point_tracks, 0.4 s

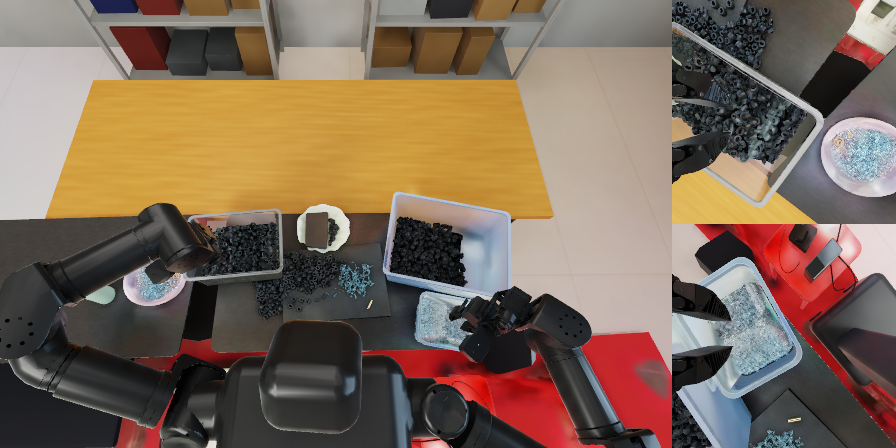R 346 271 979, -14 36 92, -76 -63 13, 29. L -344 78 1003, -5 15 99, -60 -79 9, 30. Camera 1170, 1 -40 -92
0: (482.3, 315.6, 0.869)
1: (466.8, 326.7, 0.976)
2: (452.7, 315.1, 0.983)
10: (202.2, 247.6, 0.885)
11: (210.8, 244.3, 1.006)
12: (220.7, 258.3, 1.001)

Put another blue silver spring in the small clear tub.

done
